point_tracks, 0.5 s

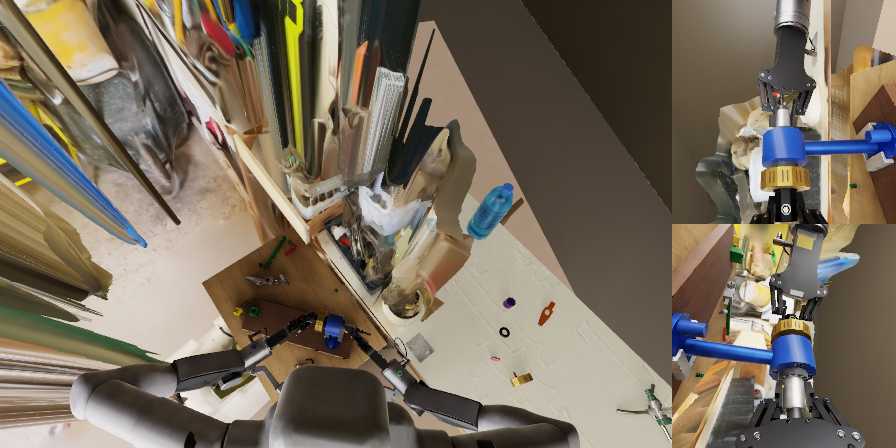R 39 297 1093, -71 -67 20, -4 -24 -97, 24. L -70 268 1106, 84 -47 27, -1 48 88, 24. Camera 1202, 1 -47 -88
0: (381.3, 362.0, 1.069)
1: (349.9, 330.0, 1.115)
2: (349.8, 330.3, 1.072)
10: (274.0, 341.9, 1.074)
11: (311.7, 320.5, 1.126)
12: (311.0, 316.4, 1.087)

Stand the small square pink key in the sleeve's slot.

0: (380.9, 361.9, 1.069)
1: (349.7, 329.7, 1.123)
2: (349.4, 330.0, 1.064)
10: (274.0, 341.9, 1.074)
11: (311.5, 319.4, 1.115)
12: (311.2, 317.6, 1.097)
